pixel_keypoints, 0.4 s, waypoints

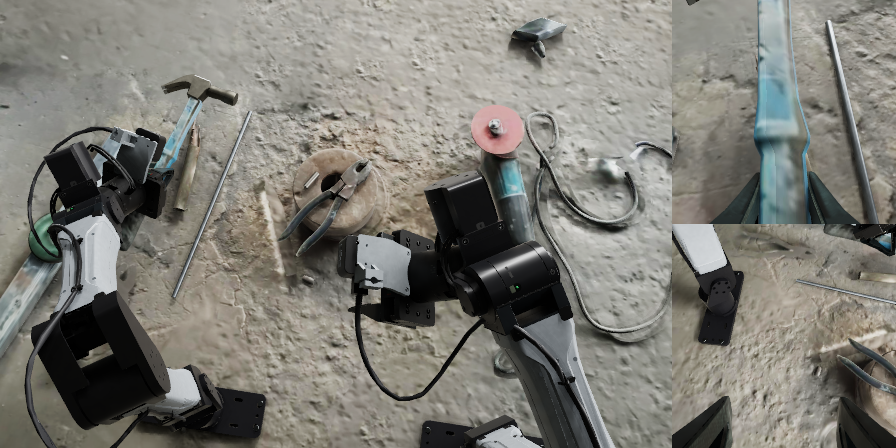R 29 76 746, -72 18 67, 4 -95 29, 55. L -293 -88 1023, 31 -42 86, 92 37 -15, 23. Camera 1049, 0 -27 -96

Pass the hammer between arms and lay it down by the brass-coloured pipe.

R609578514536642527538548526 L269434525307378517296373510
